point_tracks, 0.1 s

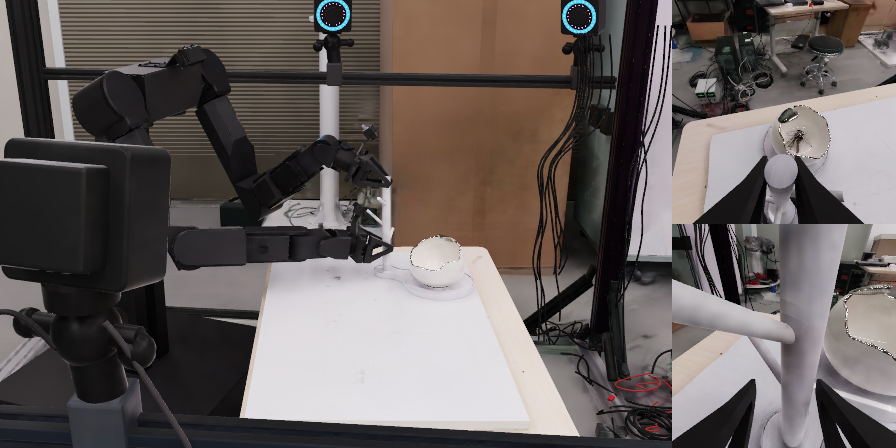R 122 53 1967, 93 4 36, 33 30 -89, 45. L 122 -102 1907, 87 48 -8, -26 32 -91, 20. Camera 819, 0 -94 -34
0: (340.4, 243.8, 1.924)
1: (380.1, 241.3, 1.996)
2: (390.3, 249.8, 1.938)
10: (343.1, 158.3, 1.917)
11: (384.8, 184.2, 1.889)
12: (388.2, 179.7, 1.925)

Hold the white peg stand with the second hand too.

0: (342.6, 245.6, 1.927)
1: (385.5, 246.3, 1.980)
2: (388.8, 249.1, 1.961)
10: (343.5, 158.0, 1.918)
11: (386.1, 182.7, 1.900)
12: (387.7, 180.4, 1.918)
